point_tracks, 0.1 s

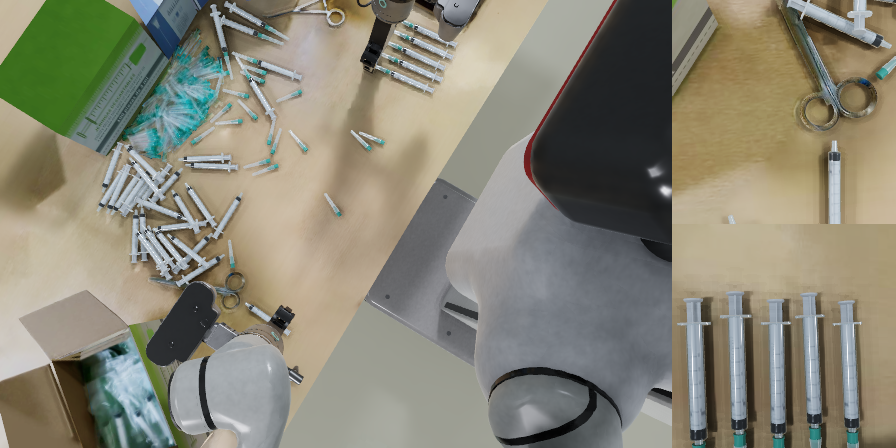R 61 -272 768, -12 23 97, -44 86 -26, 13. L -92 161 687, 0 8 100, 56 -82 7, 18. Camera 754, 1 -9 -100
0: (388.5, 13.9, 0.652)
1: (376.3, 54.4, 0.772)
2: (368.1, 69.4, 0.764)
10: (262.2, 345.5, 0.567)
11: (282.1, 320.3, 0.688)
12: (267.7, 341.5, 0.686)

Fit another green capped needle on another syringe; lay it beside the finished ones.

0: (389.6, 10.8, 0.644)
1: (377.2, 52.2, 0.764)
2: (368.9, 67.3, 0.755)
10: (262.1, 345.5, 0.567)
11: (282.0, 320.6, 0.688)
12: (267.8, 341.5, 0.686)
